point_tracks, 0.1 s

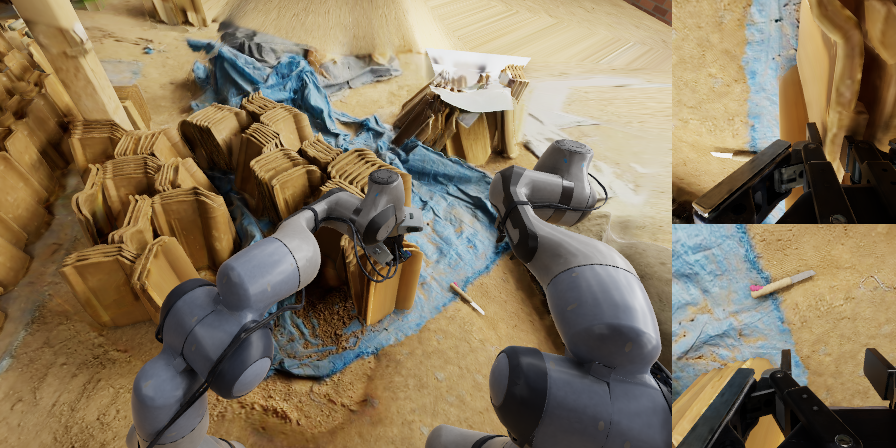R 481 70 903, 1 66 75, 30 71 -63, 60. L 174 112 984, 18 64 74, -63 -50 59, 18. Camera 1113, -1 -66 -75
0: (525.2, 220.3, 0.813)
1: (498.0, 238.3, 0.928)
2: (516.0, 259.9, 0.878)
10: (390.3, 236.3, 0.895)
11: (388.2, 256.9, 0.995)
12: (397.2, 263.9, 0.973)

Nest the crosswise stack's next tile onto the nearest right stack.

0: (525.2, 220.2, 0.813)
1: (497.9, 238.2, 0.929)
2: (516.1, 259.9, 0.878)
10: (391.7, 228.5, 0.877)
11: (389.2, 250.4, 0.977)
12: (398.3, 257.3, 0.955)
